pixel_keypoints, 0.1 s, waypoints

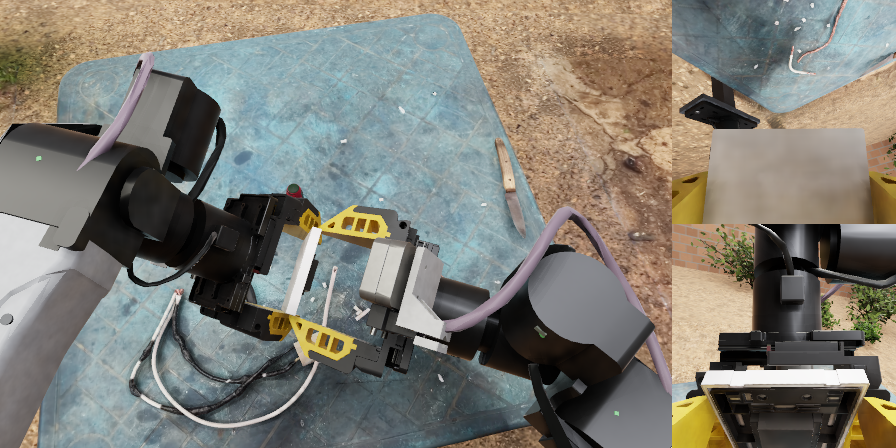R -14 44 393, -95 -27 16, 29 -94 19, 71. L -37 51 464, 62 34 71, 28 -94 20, 70. Camera 698, 0 -44 -90

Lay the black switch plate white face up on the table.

R621683569464692516518506528 L378517469467544495447613515
